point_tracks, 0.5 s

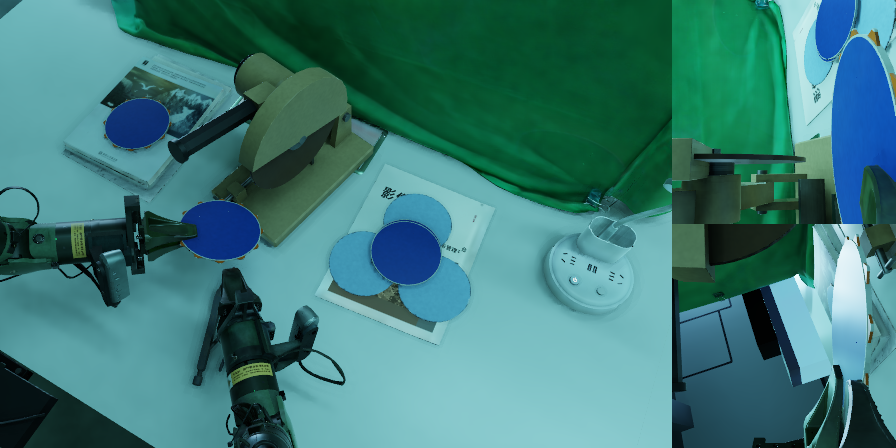R -142 82 739, -30 -73 61, -19 67 71, 26. L -213 14 778, 94 -8 34, -20 67 71, 3. Camera 829, 1 -47 -88
0: (249.5, 362.8, 0.665)
1: (233.1, 274.2, 0.722)
2: (231.2, 294.3, 0.755)
10: (96.4, 241.1, 0.737)
11: (187.3, 238.8, 0.786)
12: (187.5, 228.2, 0.770)

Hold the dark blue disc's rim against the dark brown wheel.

0: (243.1, 327.3, 0.694)
1: (227.7, 244.4, 0.750)
2: (225.9, 264.9, 0.783)
10: (96.4, 241.0, 0.736)
11: (187.3, 238.0, 0.785)
12: (187.4, 228.8, 0.770)
